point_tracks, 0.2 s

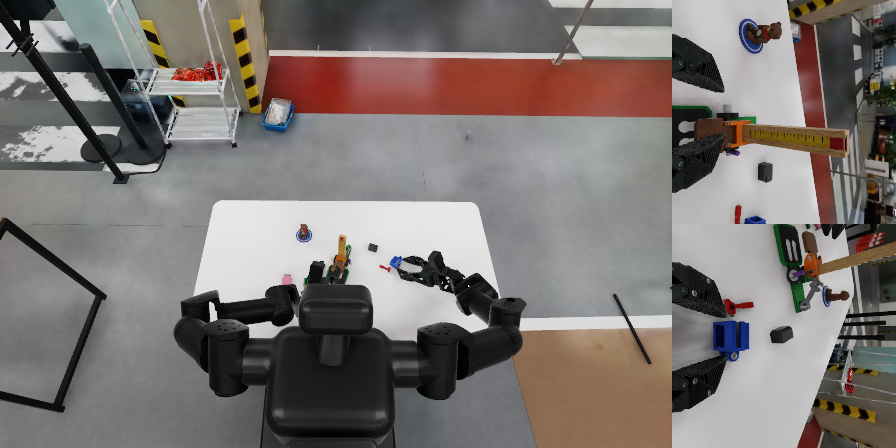R 263 165 1519, -69 -18 71, 62 -66 43, 47. L -25 158 1447, 28 -43 86, 95 27 -17, 50. Camera 1384, 1 -54 -84
0: (426.1, 272.9, 1.434)
1: (396.2, 270.7, 1.504)
2: (405.2, 259.1, 1.533)
10: (319.7, 282.6, 1.344)
11: (338.1, 267.6, 1.441)
12: (321.0, 262.4, 1.453)

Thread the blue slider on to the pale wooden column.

0: (425.3, 272.6, 1.437)
1: (395.4, 270.5, 1.507)
2: (404.6, 258.7, 1.536)
10: (319.8, 282.6, 1.344)
11: (338.1, 267.6, 1.441)
12: (321.0, 262.4, 1.453)
